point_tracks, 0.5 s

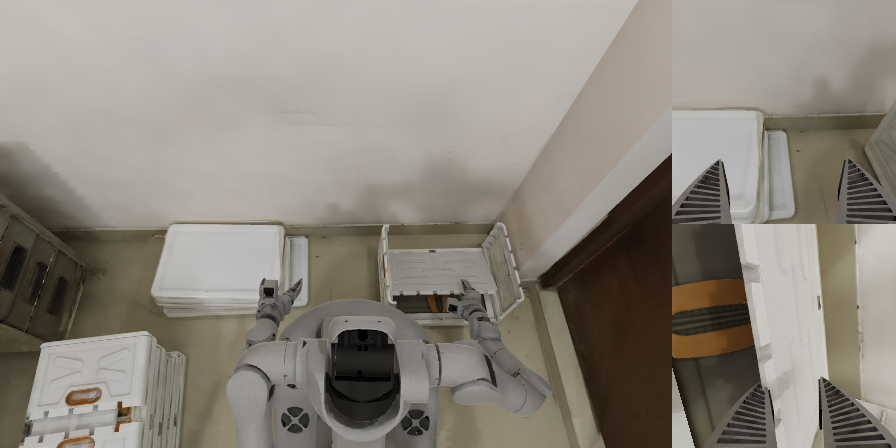R 534 268 1664, 10 -29 95, 7 -95 -29, 50. L -185 200 1371, 6 -36 93, 100 1 -6, 119. Camera 1725, -2 -51 -86
0: (468.9, 301.0, 1.549)
1: (461.2, 295.0, 1.674)
2: (464.0, 279.9, 1.653)
10: (275.8, 300.3, 1.260)
11: (302.6, 281.9, 1.367)
12: (263.0, 281.2, 1.376)

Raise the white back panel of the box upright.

0: (470.6, 294.3, 1.532)
1: (462.9, 288.8, 1.657)
2: (465.8, 273.4, 1.636)
